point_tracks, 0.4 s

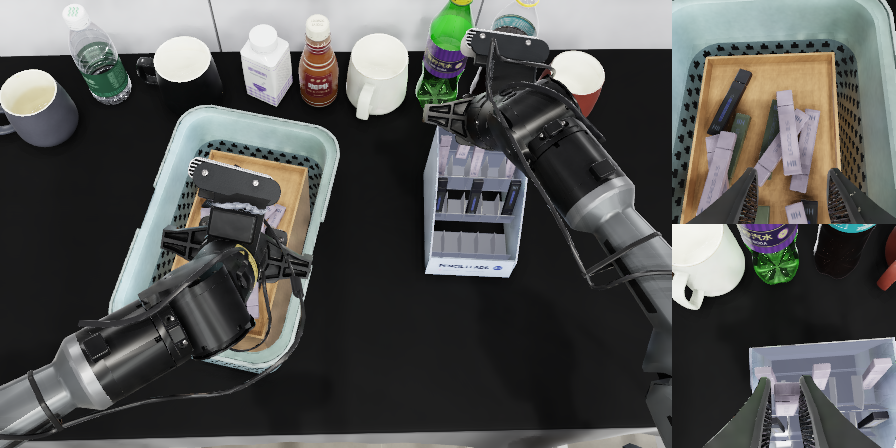R 166 -123 767, -2 -17 99, 99 12 4, 13. L -92 9 696, 4 -24 97, 98 21 2, 36. Camera 856, 1 -41 -91
0: (504.2, 121.5, 0.648)
1: (462.7, 118.1, 0.766)
2: (489.9, 121.8, 0.767)
10: (227.7, 266.4, 0.580)
11: (275.6, 237.5, 0.697)
12: (224.2, 226.6, 0.696)

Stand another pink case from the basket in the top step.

0: (495.5, 127.3, 0.670)
1: (463.4, 120.0, 0.788)
2: (486.2, 121.2, 0.787)
10: (230.9, 261.0, 0.594)
11: (276.8, 240.1, 0.712)
12: (224.6, 235.5, 0.713)
